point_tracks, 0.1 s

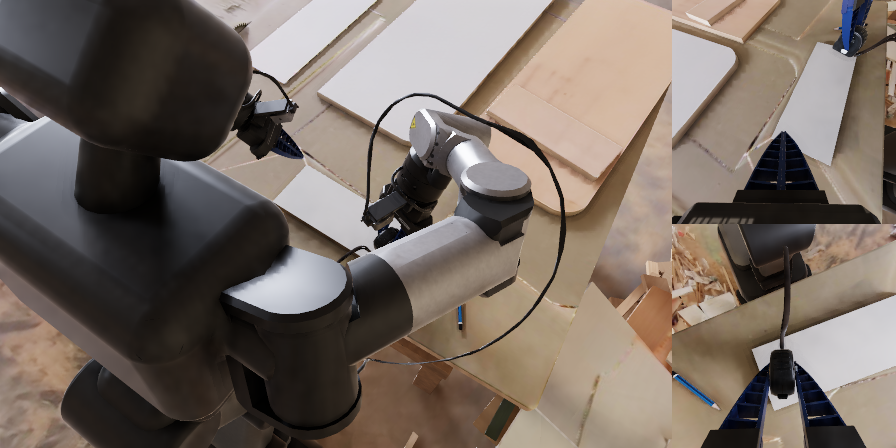R 109 32 1015, -29 64 71, -58 -71 41, 31. L -88 -155 1101, 70 48 53, -19 84 -50, 0. Camera 959, -1 -51 -86
0: (411.6, 200.2, 0.930)
1: (396.1, 248.2, 1.004)
2: (380.9, 230.5, 1.025)
10: (255.0, 123.7, 1.037)
11: (295.9, 158.4, 1.096)
12: (298.0, 151.6, 1.106)

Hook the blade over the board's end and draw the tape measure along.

0: (417.9, 205.6, 0.922)
1: (394.0, 244.9, 1.007)
2: (389.8, 236.9, 1.016)
10: (255.1, 123.8, 1.037)
11: (296.0, 158.5, 1.096)
12: (298.1, 151.6, 1.106)
